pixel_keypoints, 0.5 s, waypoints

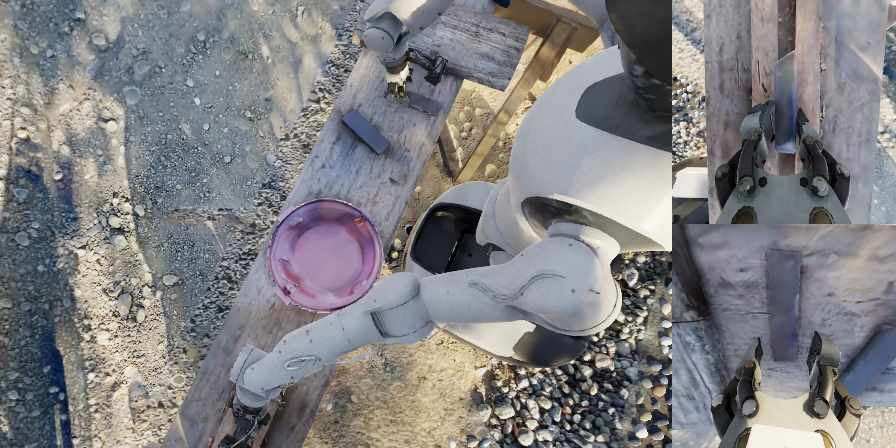R 195 -375 1165, 35 32 88, -38 91 -18, 65. L -216 475 983, -25 73 64, -92 -39 8, 26. Camera 1106, 0 -20 -98

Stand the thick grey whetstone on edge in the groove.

R557270529571294526562328527 L416761500407792499414798501
